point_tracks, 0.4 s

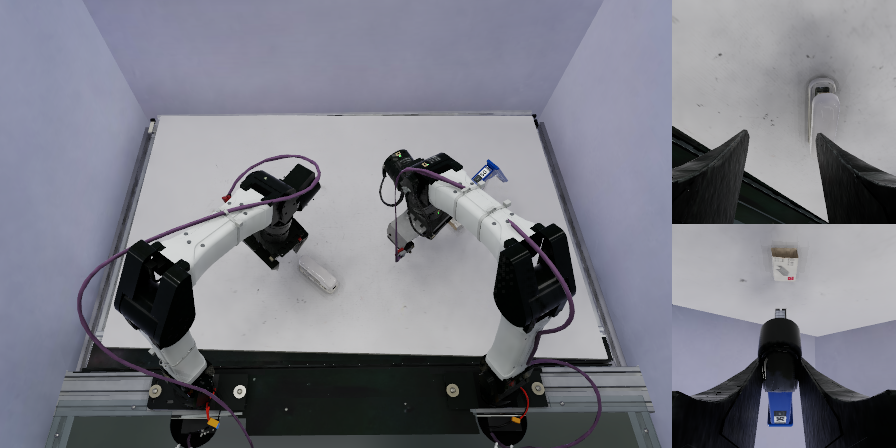R 254 -38 955, 38 22 90, -60 -67 43, 30. L -116 69 938, -19 34 92, 69 -62 37, 54. Camera 951, -1 -51 -86
0: (441.1, 191.4, 0.848)
1: (458.1, 214.5, 0.945)
2: (442.0, 199.8, 0.966)
10: (287.6, 238.6, 0.827)
11: (295.1, 244.9, 0.951)
12: (270.2, 266.8, 0.924)

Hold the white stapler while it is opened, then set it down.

0: (435.9, 199.2, 0.857)
1: (447.9, 214.7, 0.962)
2: (441.6, 208.7, 0.970)
10: (287.6, 238.6, 0.827)
11: (295.1, 244.9, 0.951)
12: (270.1, 266.9, 0.924)
